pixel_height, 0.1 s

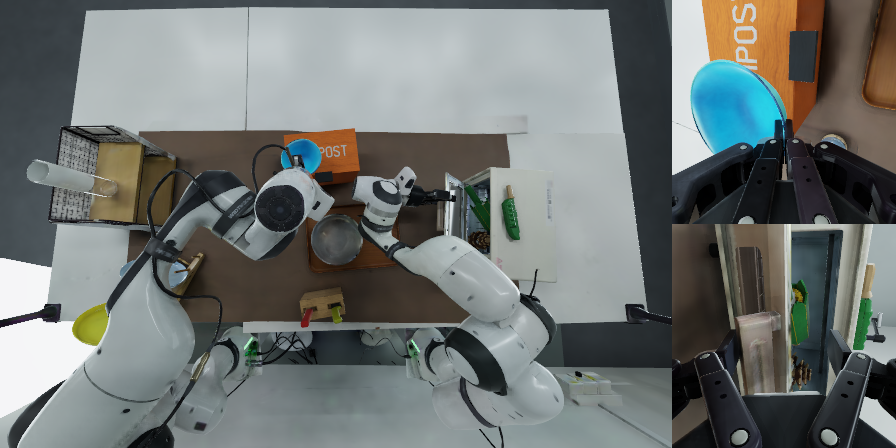R 391 737 152, 97 22 -8, 22 -97 -3, 70. L -98 608 200, -5 90 43, 11 43 -89, 4. Camera 874, 0 100 9, 100 0 0

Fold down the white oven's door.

R450205139501498528501 L303176265500500500496
